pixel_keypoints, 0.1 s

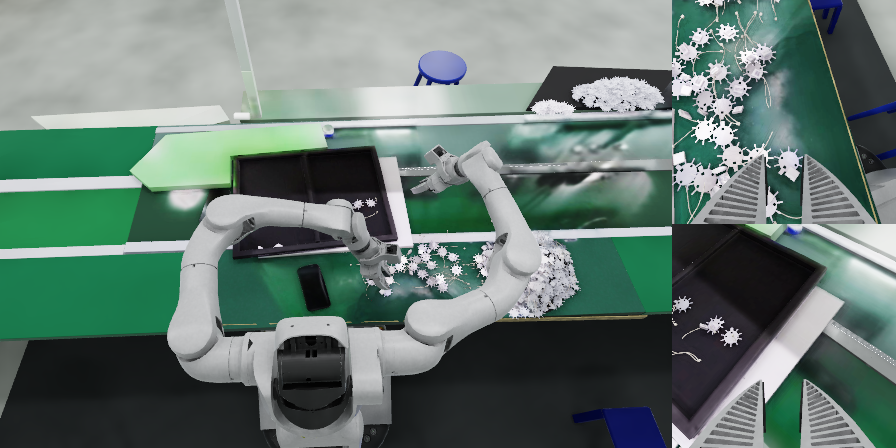R 294 -132 1393, -33 14 93, 73 -58 35, 38. L 167 188 1292, 39 54 74, -16 83 -53, 38. Camera 1273, 0 -52 -85

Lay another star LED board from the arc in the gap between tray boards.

R602432500576452499589437501 L541564505551604503553576507
